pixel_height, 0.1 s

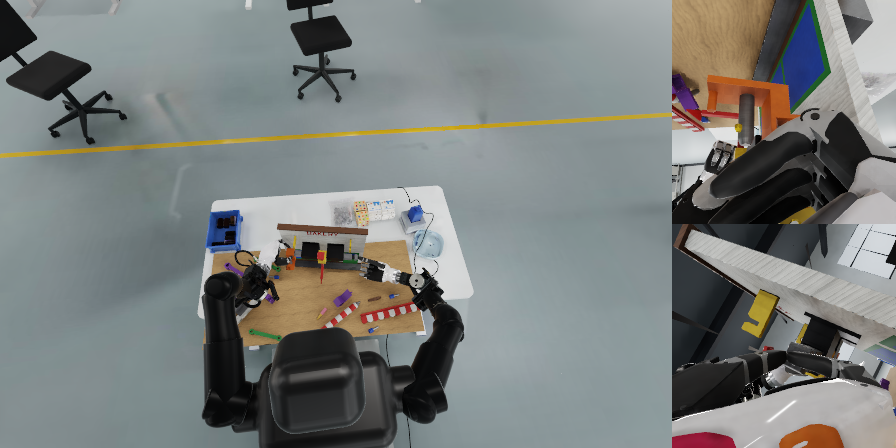R 87 1114 470, -81 -48 34, -31 84 45, 0, tips -23 132 184, -25 158 191, -32 130 140, -50 131 137, -69 135 136. L -180 1109 489, 69 68 26, -25 -11 96, 31, tips 26 122 190, 26 173 196, 33 132 138, 50 134 137, 68 137 134. Camera 1314, 0 87 49, 100 0 0

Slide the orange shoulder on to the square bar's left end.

R358257200500500500500t500500500i500500500 L292252205501500500469t499499500i500500500
